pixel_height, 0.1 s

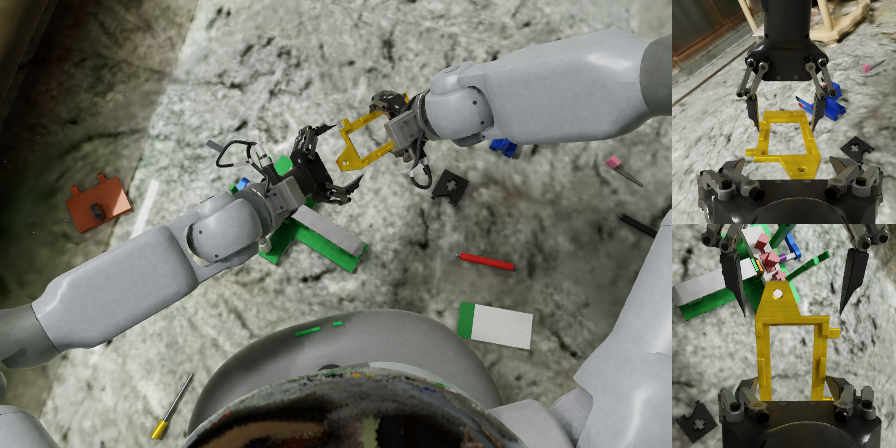R 80 978 409, -28 92 26, -48 -37 80, 76. L 21 956 363, 58 55 60, 48 37 -80, 93. Camera 1261, 0 97 24, 100 0 0

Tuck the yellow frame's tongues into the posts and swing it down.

R382131283500500500459 L351150303500501500492
